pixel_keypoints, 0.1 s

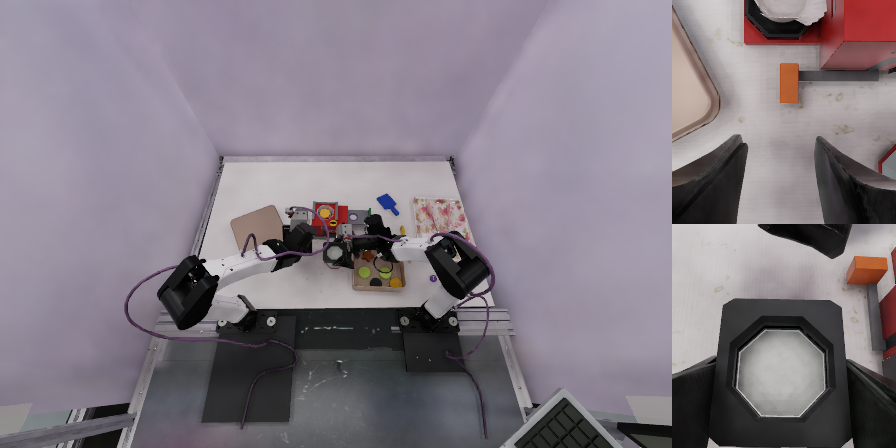R -2 104 944, -93 19 30, -1 -86 51, 76. L -133 65 966, 0 -32 95, 100 2 1, 50. Camera 945, 1 -51 -86

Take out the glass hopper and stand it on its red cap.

R531536501499560504499528498 L460547499473527499457526499
